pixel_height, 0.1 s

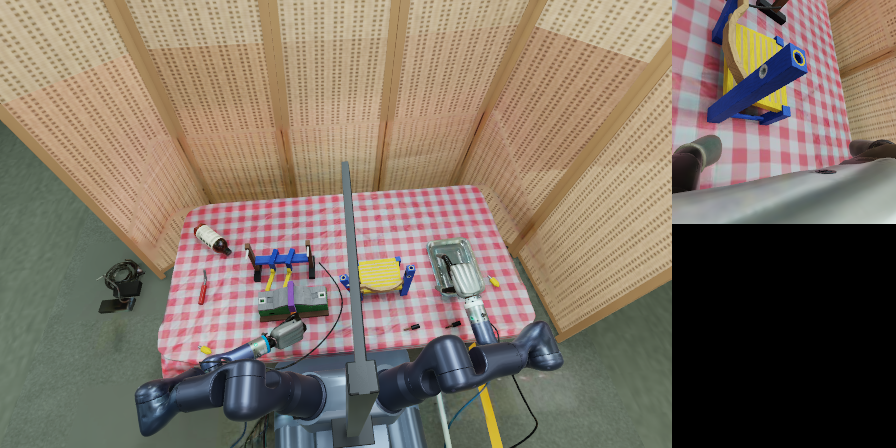R 322 1072 532, -68 55 49, -1 -67 74, 96, tips -15 68 141, -24 151 148, -30 76 98, -43 78 82, -58 81 72. L -186 1211 412, -7 77 63, 99 0 11, 30, tips -3 91 119, 15 115 147, 17 78 90, 32 83 76, 51 85 69. Camera 1282, -2 83 56, 100 2 0

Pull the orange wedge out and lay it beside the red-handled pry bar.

Rl500500500 L293322070502503500506t500500499i500499500
